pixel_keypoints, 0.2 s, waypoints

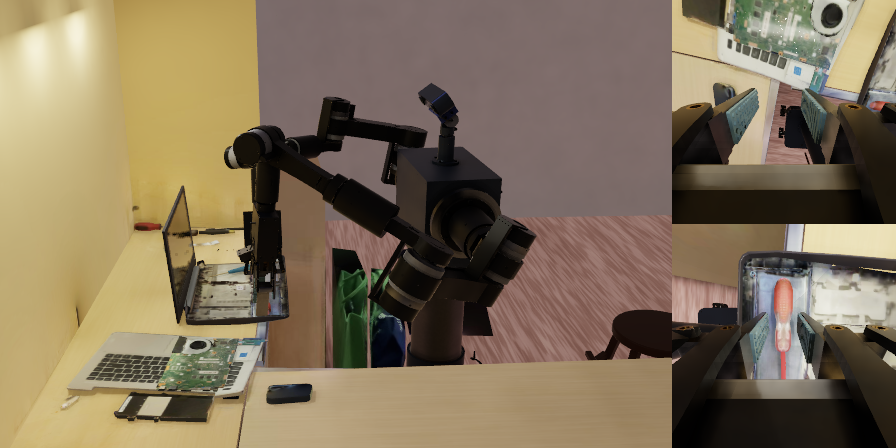R -176 173 1845, 4 100 -1, -99 4 -13, 32. L -158 164 1542, -9 94 33, -23 -35 91, 47. Base. Camera 832, 0 -94 -34

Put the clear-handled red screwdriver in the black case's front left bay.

R428525498441595498417597498 L428538500423606502427630498 B500500500
